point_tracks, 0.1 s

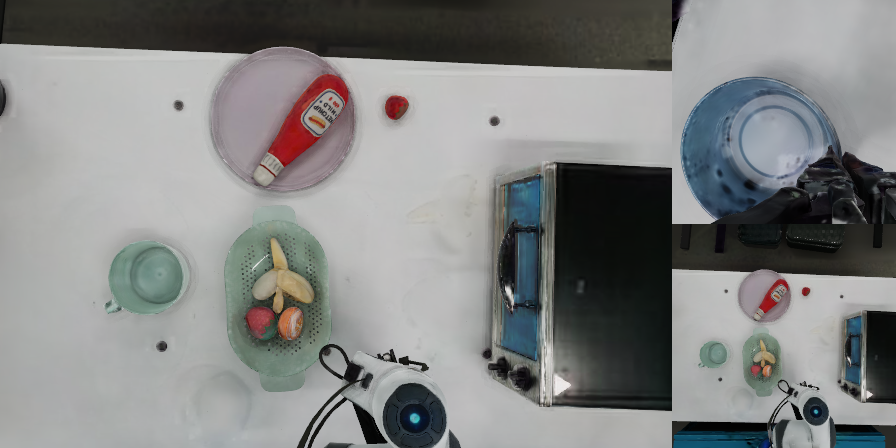R 104 280 990, 3 17 98, -36 -92 17, 4. Camera 1058, 3 -4 -100
0: (401.2, 391.7, 0.872)
1: (397.8, 390.1, 0.988)
2: (392.7, 376.9, 0.992)

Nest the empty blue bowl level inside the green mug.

0: (404.8, 398.8, 0.834)
1: (400.5, 395.2, 0.950)
2: (396.0, 383.6, 0.954)
